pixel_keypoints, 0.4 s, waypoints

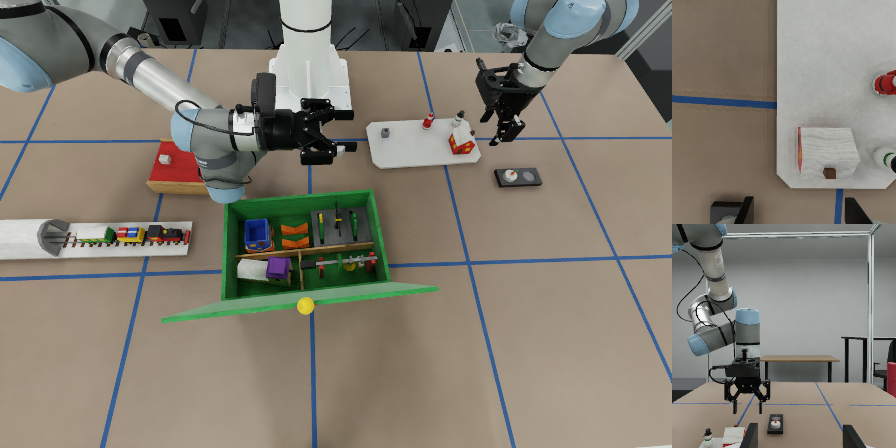R 33 -178 564, 100 -2 7, 5 91 -41, 74. L 409 -246 793, -4 41 91, -11 -91 41, 76. Camera 707, 5 -42 -91

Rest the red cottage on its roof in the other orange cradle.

R454361500515335498519389502 L660295516631328516643372512
